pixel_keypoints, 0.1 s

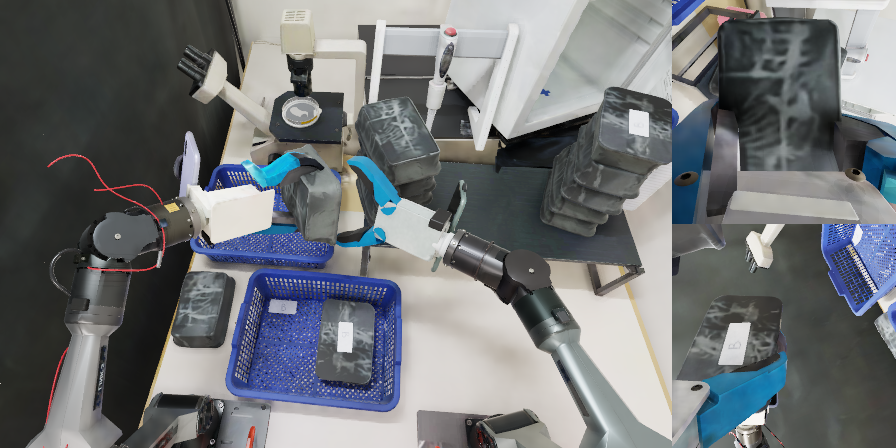R 7 -38 660, -82 -39 41, -12 83 55, 126. L -56 -48 664, 69 -31 65, 13 -83 -54, 94. Camera 915, 0 -53 -85

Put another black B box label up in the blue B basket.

R564510502506402502495522504 L405490500469416506463495494
